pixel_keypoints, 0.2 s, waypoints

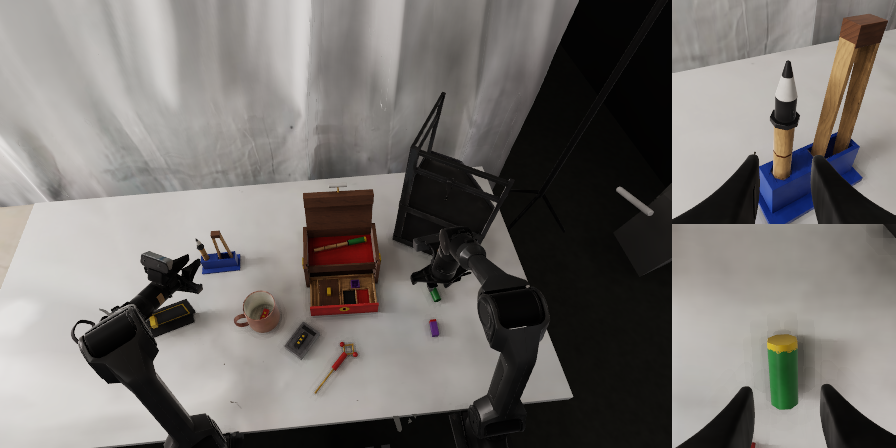R 269 160 1101, 2 57 82, 97 -22 14, 39. L -384 100 1095, 38 -52 76, 92 31 -25, 32. Camera 1057, -1 -57 -82

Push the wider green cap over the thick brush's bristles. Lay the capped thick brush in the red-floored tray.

R607560513587598512610589513 L329593514369556513351544513
